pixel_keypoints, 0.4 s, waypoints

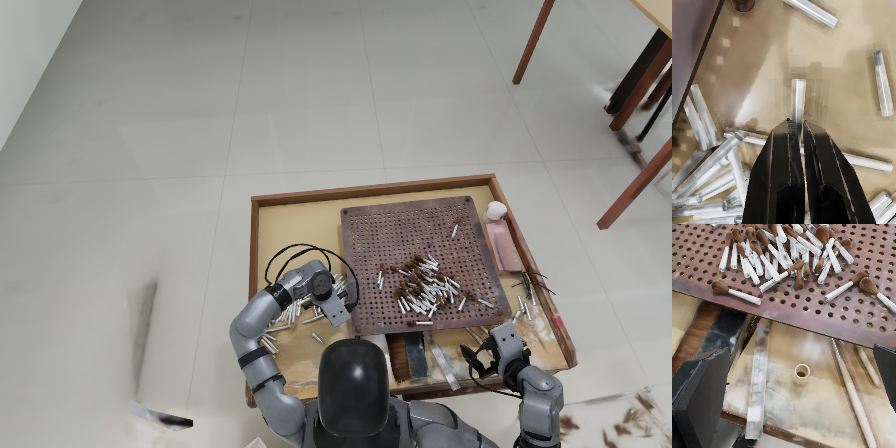R 315 256 852, -32 -25 91, 92 -33 22, 80. L -13 242 1020, 20 72 67, -85 47 -25, 4. Camera 1011, -2 -57 -82

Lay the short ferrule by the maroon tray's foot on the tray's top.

R684723500 L489581468500622477506616475
